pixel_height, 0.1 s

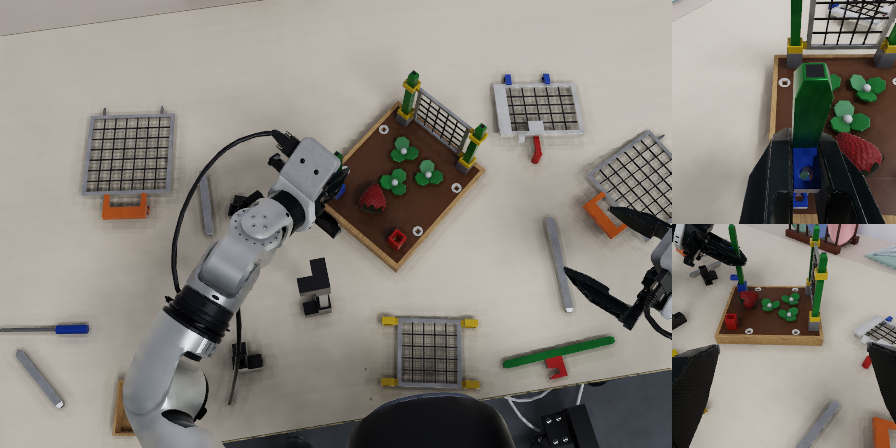R 280 763 209, -73 29 61, 64 0 77, 83. L 4 847 326, 57 49 66, 76 0 -65, 10. Camera 938, 0 96 29, 100 0 0

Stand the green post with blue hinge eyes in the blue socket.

R596243175500500500501 L339170091500500500490
